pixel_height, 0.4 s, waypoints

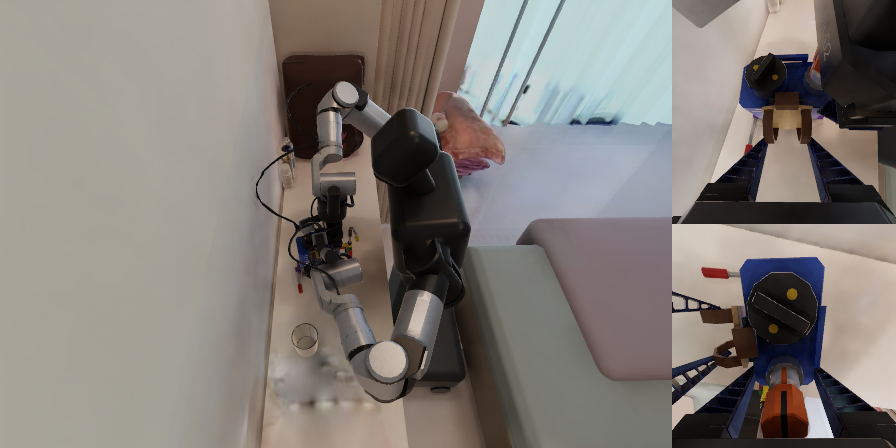R -14 990 681, -8 100 -2, -22 0 97, 76. L -44 992 591, -15 76 63, 97 0 24, 58. Camera 1118, 0 79 61, 100 0 0

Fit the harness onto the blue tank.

R332241128500500501458 L323265122508500502459
